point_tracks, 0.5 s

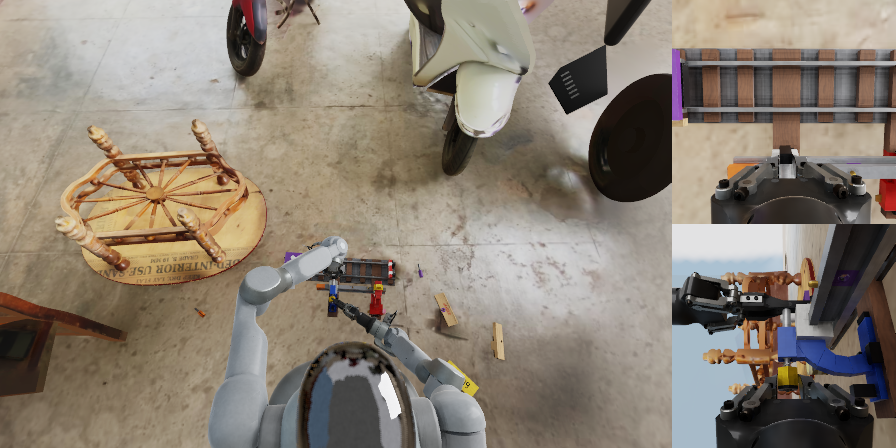R -9 318 1437, -84 -48 26, 0 46 89, 22. L -10 231 1478, -1 48 88, 100 4 -1, 14. Camera 1541, -1 -47 -88
0: (358.4, 316.4, 1.406)
1: (333.7, 299.1, 1.419)
2: (333.8, 301.8, 1.456)
10: (333.7, 267.6, 1.373)
11: (337.6, 278.1, 1.478)
12: (329.7, 277.8, 1.479)

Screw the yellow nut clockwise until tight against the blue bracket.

0: (357.8, 315.7, 1.407)
1: (333.1, 297.5, 1.410)
2: (333.5, 302.0, 1.470)
10: (333.9, 267.7, 1.373)
11: (336.2, 278.2, 1.478)
12: (331.6, 278.0, 1.478)
